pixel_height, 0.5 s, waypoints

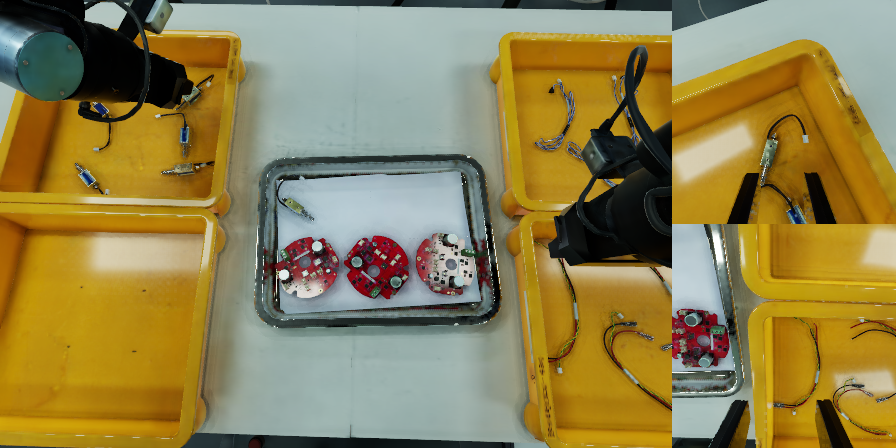R 285 451 106, 0 100 -1, 100 0 1, 47. L -249 506 379, 27 85 46, 90 -4 -44, 31. Camera 589, -1 96 29, 100 1 0

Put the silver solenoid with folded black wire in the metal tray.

R583248138500500500501 L175081070509518500501
